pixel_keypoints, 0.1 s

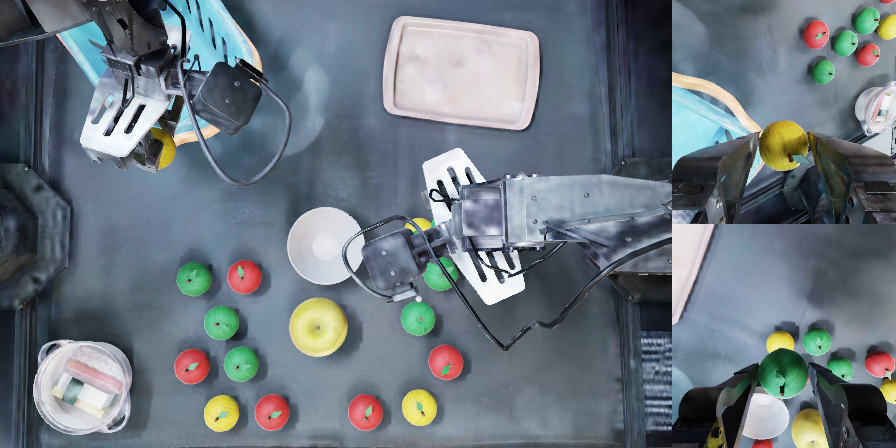R 135 7 577, -2 7 100, 39 92 -6, 46. L -193 -85 543, -8 42 90, -25 87 -43, 42. Camera 719, 0 -7 -100

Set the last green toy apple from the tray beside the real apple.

R625625481587579484606639486 L328351502321459508355416498
